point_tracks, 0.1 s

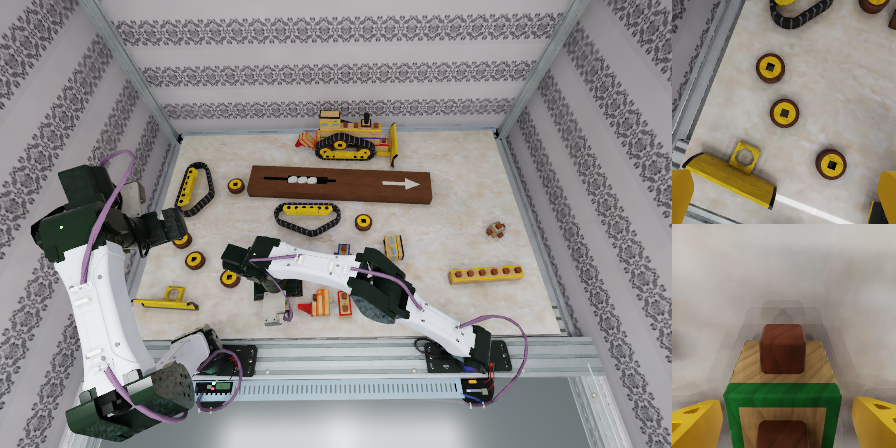R -146 183 859, 2 48 87, -100 9 -3, 66. L -384 21 672, -15 5 99, 93 -32 16, 93. Camera 848, -1 -49 -87
0: (272.8, 277.3, 0.754)
1: (297.2, 291.0, 0.860)
2: (265.1, 294.2, 0.857)
10: (123.8, 232.5, 0.554)
11: (179.7, 225.2, 0.681)
12: (124.2, 242.7, 0.663)

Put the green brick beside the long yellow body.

0: (272.6, 276.4, 0.749)
1: (296.8, 290.4, 0.856)
2: (264.7, 293.2, 0.853)
10: (123.8, 232.5, 0.554)
11: (179.8, 225.2, 0.682)
12: (124.3, 242.7, 0.663)
